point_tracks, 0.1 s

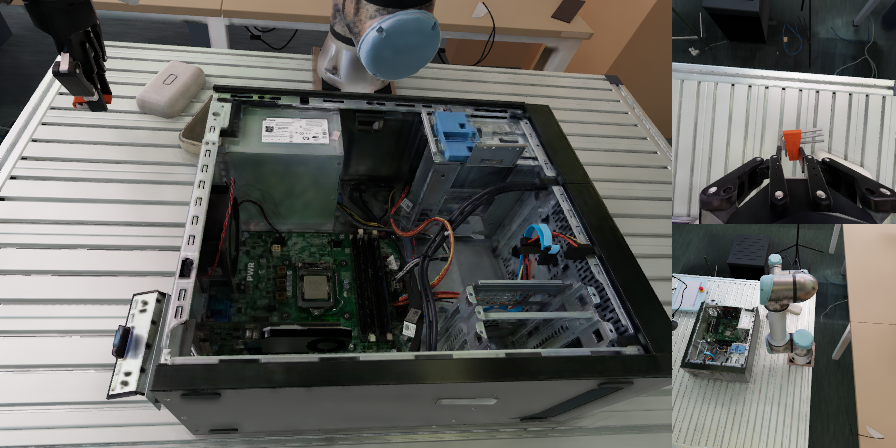R -354 -191 610, -10 59 80, -12 -81 58, 30. Camera 484, 10 -60 -80
0: (65.1, 16.4, 0.514)
1: (96.0, 107.0, 0.596)
2: (103.4, 86.1, 0.625)

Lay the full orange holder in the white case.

0: (70.6, 16.8, 0.515)
1: (101.2, 103.4, 0.602)
2: (106.2, 90.3, 0.620)
